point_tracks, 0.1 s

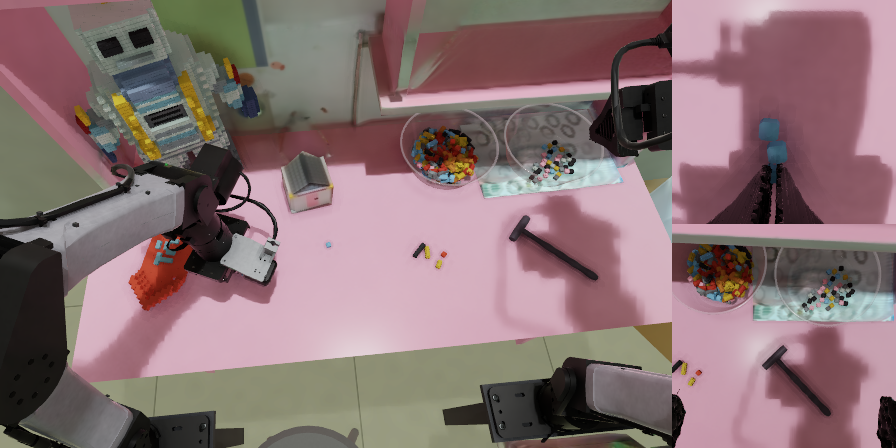R 348 -111 492, -6 -5 100, 99 -10 5, 94. L -173 74 728, 12 48 87, -34 84 -41, 6. Camera 704, 0 -43 -90
0: (741.9, 104.4, 0.372)
1: (589.7, 132.4, 0.489)
2: (684.3, 123.6, 0.495)
10: (208.0, 235.5, 0.624)
11: (231.7, 274.0, 0.723)
12: (238.3, 260.7, 0.734)

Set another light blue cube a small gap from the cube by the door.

0: (741.9, 104.5, 0.372)
1: (589.7, 132.4, 0.489)
2: (684.3, 123.6, 0.495)
10: (206.0, 233.0, 0.615)
11: (230.9, 271.2, 0.715)
12: (236.6, 259.8, 0.724)
